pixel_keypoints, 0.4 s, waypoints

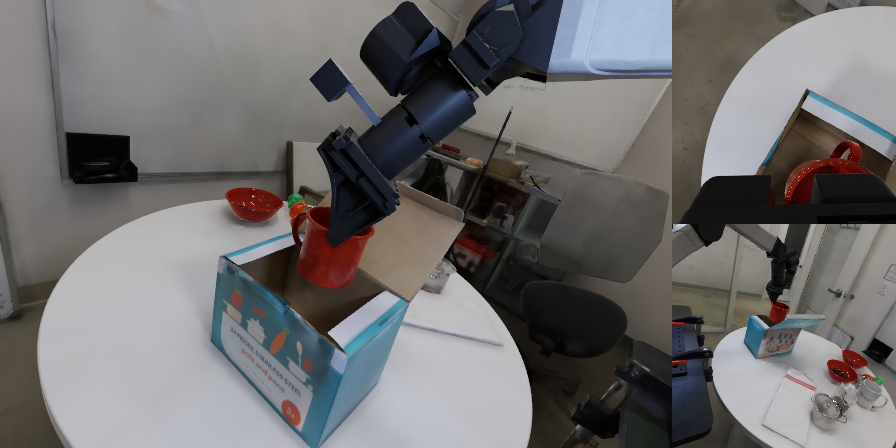R 3 16 387, -75 59 32, 10 -38 92, 3. Camera 419, 24 -88 -40

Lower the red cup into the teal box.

R545540640472619635475607619
